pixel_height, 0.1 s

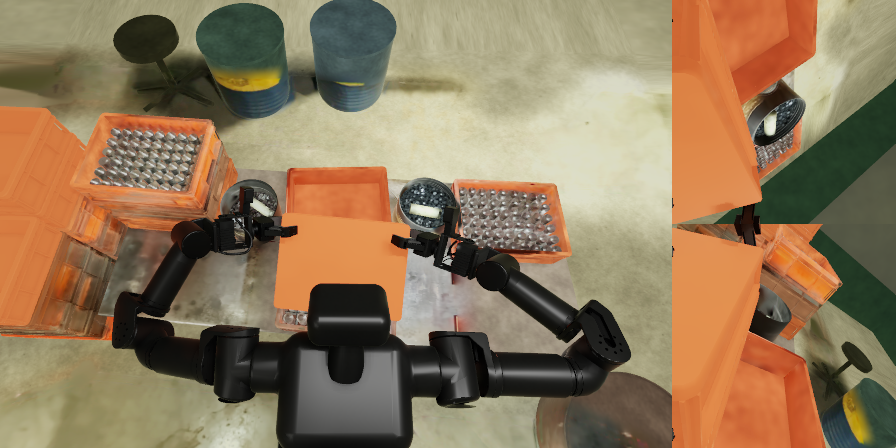R 188 983 396, -77 40 50, 62 66 43, 107. L -133 986 429, 86 41 30, 51 -65 -56, 107. Camera 1315, 0 92 40, 100 0 0

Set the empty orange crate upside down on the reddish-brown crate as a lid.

R394246309487497502500 L296236308488503499500
